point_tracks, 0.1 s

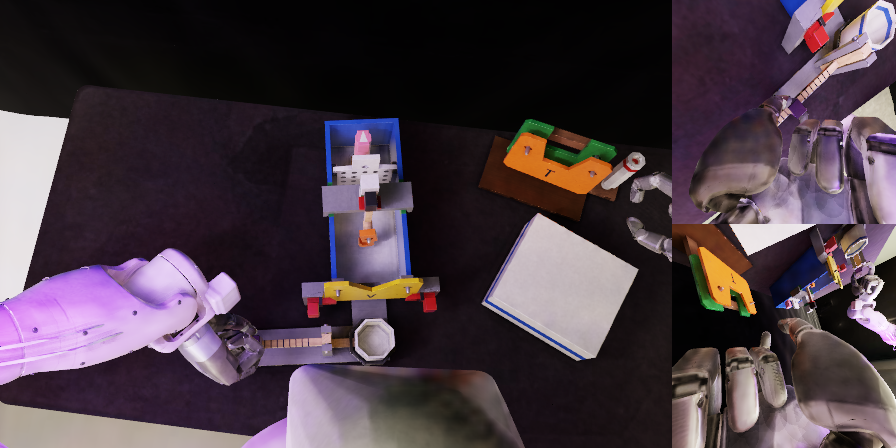R 401 -19 806, -52 -8 85, -20 98 -3, 21, tips -55 -80 195, -48 -105 194, -28 -77 100, -9 -79 93, 10 -87 83. L -129 188 945, 62 -4 78, 20 97 -12, 24, tips -49 80 196, -48 112 196, -23 75 103, -3 77 97, 16 85 87. Camera 1045, 0 -29 -96
0: (730.9, 215.9, 0.704)
1: (637.2, 195.0, 0.806)
2: (631.6, 224.6, 0.805)
3: (-0.055, -0.080, 0.195)
4: (-0.048, -0.105, 0.194)
5: (-0.028, -0.077, 0.100)
6: (-0.009, -0.079, 0.093)
7: (0.010, -0.087, 0.083)
10: (192.6, 359.4, 0.852)
11: (256.9, 357.3, 0.943)
12: (251.7, 329.5, 0.948)
13: (-0.049, 0.080, 0.196)
14: (-0.048, 0.112, 0.196)
15: (-0.023, 0.075, 0.103)
16: (-0.003, 0.077, 0.097)
17: (0.016, 0.085, 0.087)

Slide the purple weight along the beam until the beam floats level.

0: (730.8, 215.8, 0.704)
1: (637.2, 194.5, 0.806)
2: (631.5, 225.1, 0.805)
4: (-0.048, -0.104, 0.194)
7: (0.009, -0.087, 0.083)
10: (192.8, 359.5, 0.851)
11: (258.1, 362.4, 0.941)
12: (251.0, 324.7, 0.948)
13: (-0.050, 0.078, 0.196)
14: (-0.048, 0.113, 0.196)
